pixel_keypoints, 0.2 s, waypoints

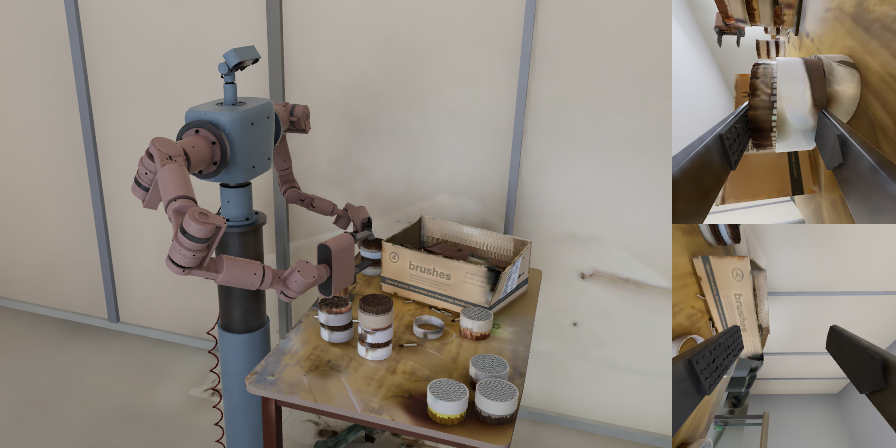R 84 68 1743, 62 -28 74, 0 -94 -35, 81. L 131 79 2340, 21 45 -87, -2 89 46, 49. Camera 953, 0 -94 -34

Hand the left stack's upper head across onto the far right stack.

R504558500530564501531510499 L527506499535533495536524504
